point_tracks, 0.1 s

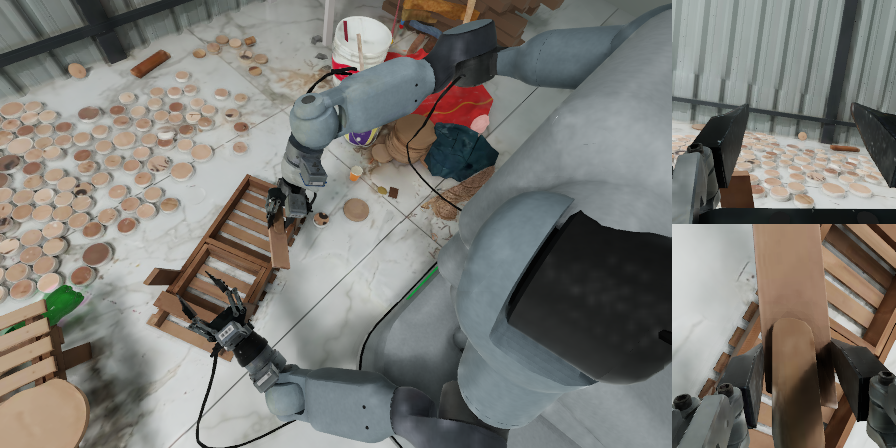R -148 5 799, -37 69 62, -87 -2 -49, 42. L -288 124 642, -64 -76 -6, 73 -64 25, 66. Camera 933, 13 -46 -88
0: (290.7, 190.2, 0.724)
1: (288.9, 226.2, 0.814)
2: (265.5, 225.9, 0.784)
10: (233.3, 329.3, 0.649)
11: (211.7, 271.0, 0.653)
12: (175.8, 300.1, 0.631)

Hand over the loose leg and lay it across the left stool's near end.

0: (283.4, 180.2, 0.714)
1: (277.6, 217.2, 0.800)
2: (259.4, 216.5, 0.775)
10: (235.7, 321.9, 0.645)
11: (220.1, 261.7, 0.663)
12: (181.3, 287.6, 0.631)
